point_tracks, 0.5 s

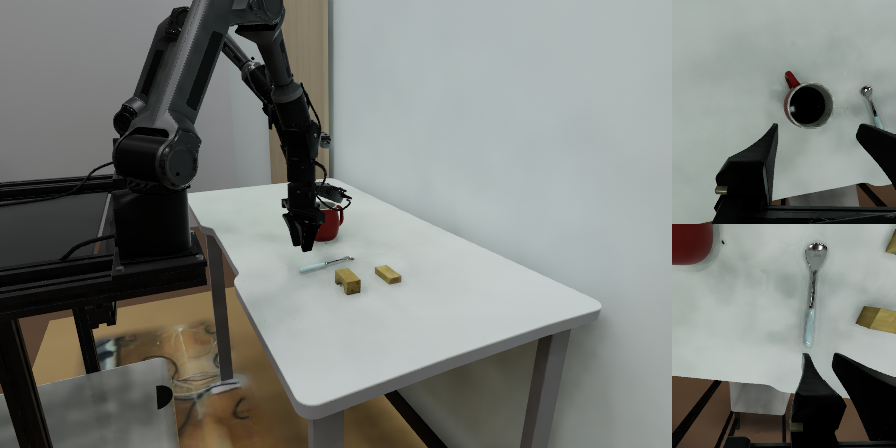R -69 39 890, -1 95 30, 56 26 -79, 31. L -67 -91 1067, 32 87 37, 20 32 -93, 98. Camera 389, 0 -95 -32
0: (302.3, 186.2, 0.854)
1: (297.0, 239.3, 0.910)
2: (309.3, 246.5, 0.870)
10: (291.9, 141.9, 1.022)
11: (312.5, 193.5, 1.012)
12: (305.9, 182.0, 1.121)

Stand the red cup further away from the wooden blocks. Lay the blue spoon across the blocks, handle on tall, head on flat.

0: (302.8, 197.4, 0.863)
1: (297.9, 249.3, 0.919)
2: (309.7, 256.7, 0.879)
10: (297.6, 155.5, 1.032)
11: (318.5, 206.6, 1.022)
12: (310.4, 193.9, 1.133)
